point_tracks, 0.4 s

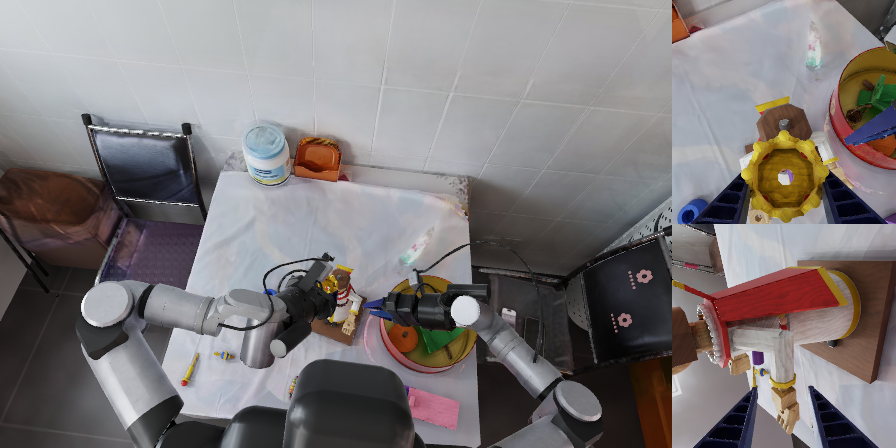R 91 228 1130, -79 1 62, 51 59 63, 39. L -21 152 1020, 42 -19 89, 80 53 -27, 48. Camera 1264, 2 -49 -87
0: (409.5, 314.1, 1.056)
1: (364.7, 303.6, 1.111)
2: (374.6, 313.6, 1.148)
10: (303.1, 303.8, 0.914)
11: (338.6, 294.3, 1.011)
12: (316.4, 278.5, 1.029)

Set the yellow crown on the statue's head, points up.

10: (306.7, 300.4, 0.920)
11: (340.7, 290.5, 1.018)
12: (320.7, 276.3, 1.035)
